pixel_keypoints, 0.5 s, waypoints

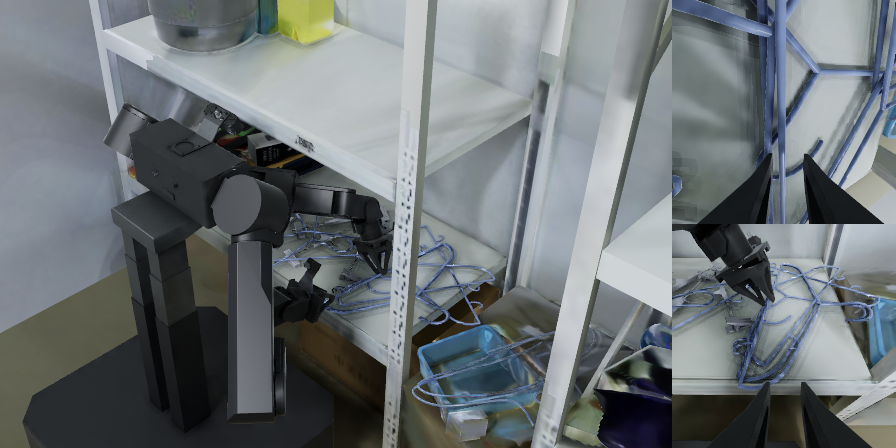R -22 170 1965, 64 -5 77, 72 41 -56, 23. L 115 119 2170, 25 95 21, 54 4 -84, 23. Camera 1410, 0 -81 -59

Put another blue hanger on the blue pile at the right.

R457617500483601501498615499 L518474498536541498524538500
